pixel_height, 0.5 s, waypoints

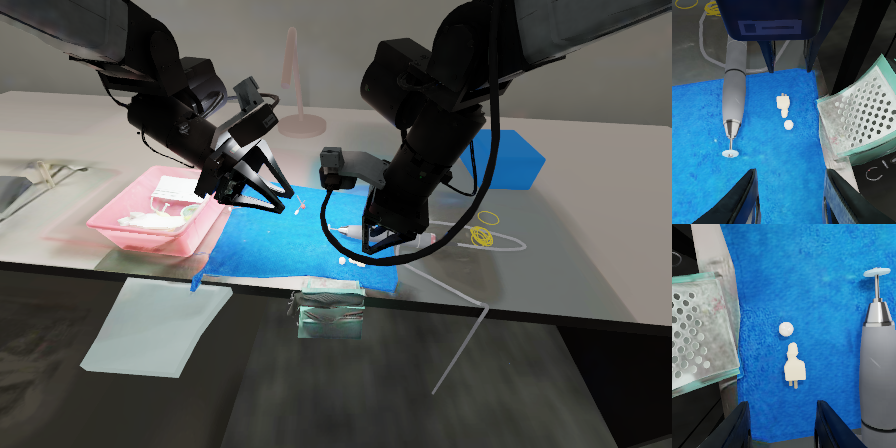R 53 272 278, -33 94 5, 22 3 98, 32. L -73 230 313, 81 55 -20, -23 -1 -97, 33. Camera 339, 1 67 75, 100 -2 0

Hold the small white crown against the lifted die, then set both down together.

R374230077503502503501 L280196110500500501501
